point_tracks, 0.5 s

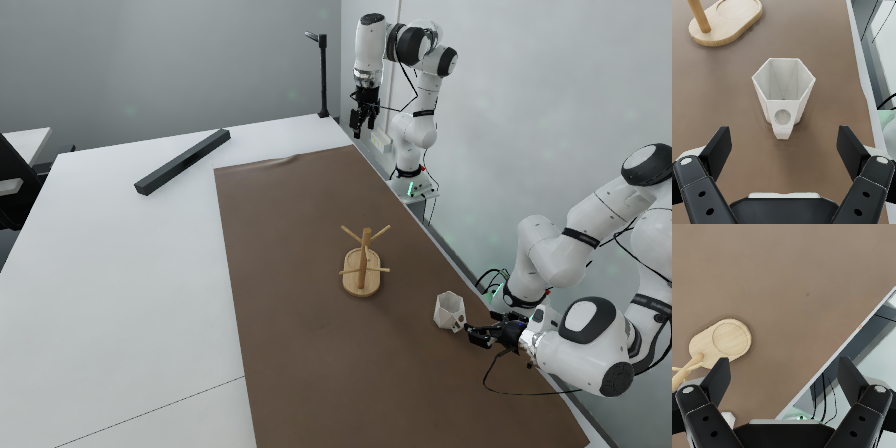R 96 -309 1149, -2 75 66, 58 -53 62, 88. L 386 262 913, -32 -3 95, 91 -29 30, 88. Camera 953, 0 -74 -67
0: (366.7, 98.8, 1.071)
1: (355.4, 139.6, 1.116)
2: (372.0, 128.3, 1.183)
10: (514.2, 335.7, 0.799)
11: (493.2, 313.2, 0.929)
12: (462.2, 327.9, 0.897)

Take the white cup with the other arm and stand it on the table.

done
